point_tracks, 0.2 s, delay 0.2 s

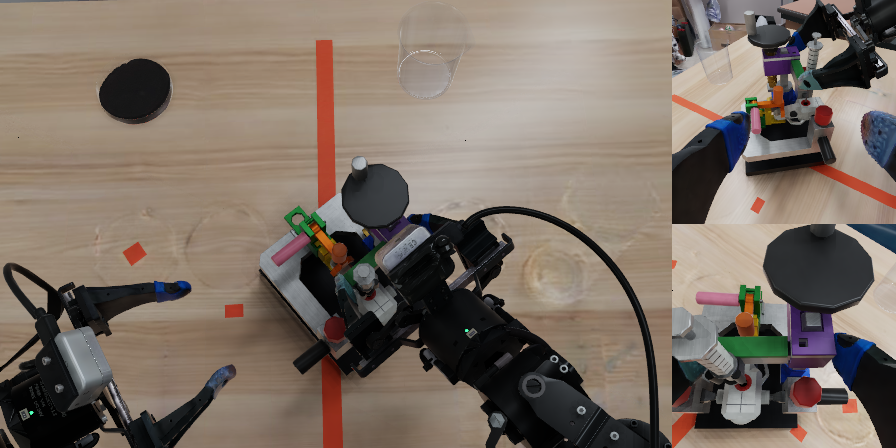R 38 24 689, -52 -51 69, 76 -63 11, 76. L -103 84 614, 86 -43 26, 50 82 -27, 69. Camera 816, 0 -30 -95
0: (463.1, 332.3, 0.607)
1: (337.0, 285.8, 0.684)
2: (418.5, 217.3, 0.695)
10: (62.5, 403.7, 0.582)
11: (232.5, 378.3, 0.602)
12: (181.8, 281.8, 0.626)

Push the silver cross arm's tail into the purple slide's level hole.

0: (463.2, 332.2, 0.606)
1: (329.3, 291.9, 0.682)
2: (425.7, 210.9, 0.695)
10: (62.5, 403.8, 0.583)
11: (232.8, 378.8, 0.602)
12: (181.6, 281.4, 0.626)
